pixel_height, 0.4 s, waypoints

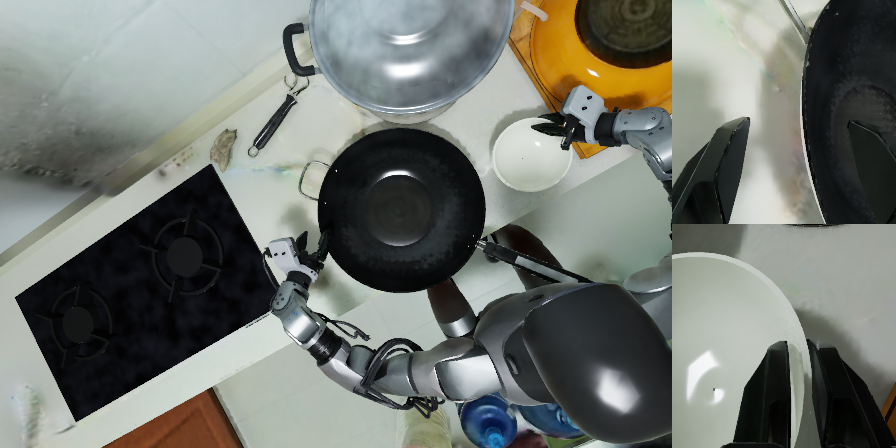R 263 780 188, -73 63 25, 44 16 88, 9. L -185 750 -34, 17 60 78, 91 -40 12, 56. Camera 845, -19 98 -2, 98 19 0

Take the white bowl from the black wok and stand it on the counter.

R540125052500501499491 L315233104502500504499
